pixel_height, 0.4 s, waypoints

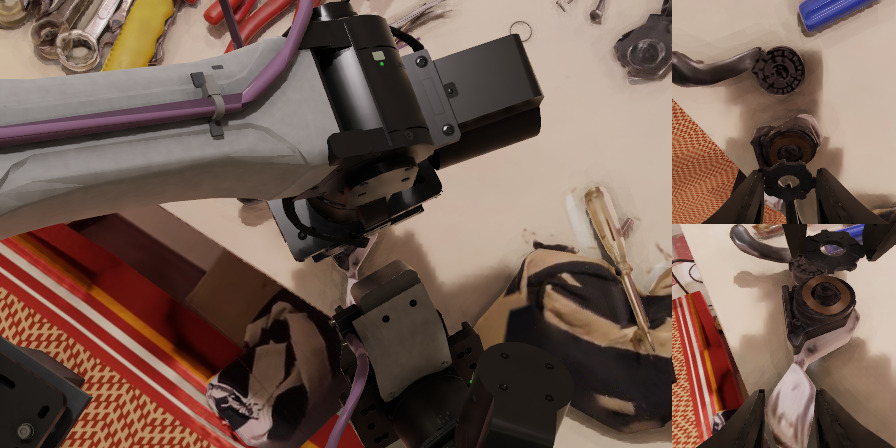R 22 766 73, -42 57 71, 87 2 50, 26. L 7 715 140, -1 100 -1, 90 1 44, 26. Camera 784, 0 98 18, 100 0 0

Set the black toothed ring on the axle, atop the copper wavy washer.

R365312017500500500496 L347215056500500500496
